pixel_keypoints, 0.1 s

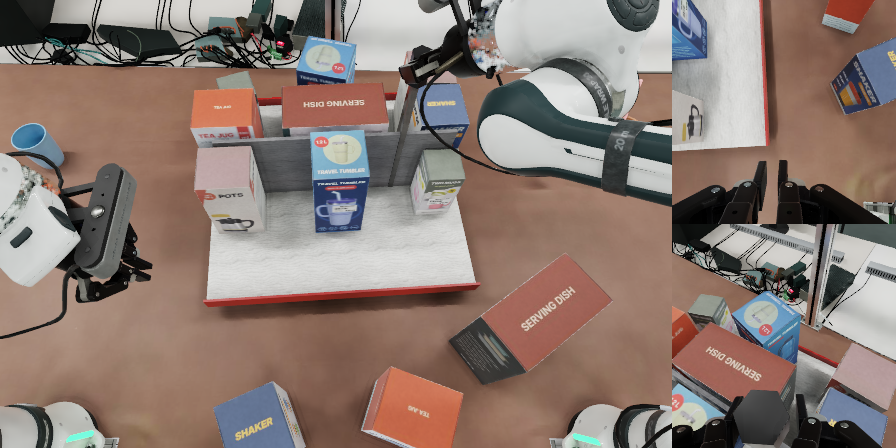R 135 -265 701, -39 -17 90, 82 -50 27, 47. L -276 66 591, 26 41 87, 1 90 -43, 14. Camera 926, 2 -44 -90

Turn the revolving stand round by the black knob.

R629246495567278498594257494 L240520502306585502309555499
